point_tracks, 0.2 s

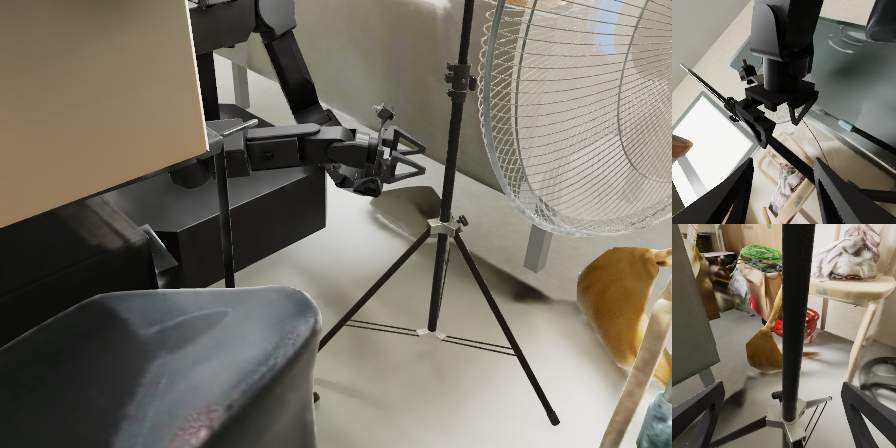R 173 -133 1320, 98 18 -2, -12 56 -82, 89. L 92 -127 1469, 12 -9 -99, -22 97 -12, 48. Camera 394, 0 -83 -56
0: (362.4, 149.0, 1.322)
1: (420.0, 147.2, 1.365)
2: (419.5, 172.2, 1.275)
10: (367.3, 177.2, 1.588)
11: (373.1, 182.8, 1.465)
12: (379.3, 154.6, 1.473)

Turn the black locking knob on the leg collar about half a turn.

0: (361.3, 150.2, 1.321)
1: (419.2, 148.3, 1.363)
2: (418.3, 173.6, 1.273)
10: (367.3, 177.2, 1.588)
11: (373.1, 182.9, 1.465)
12: (379.3, 154.6, 1.473)
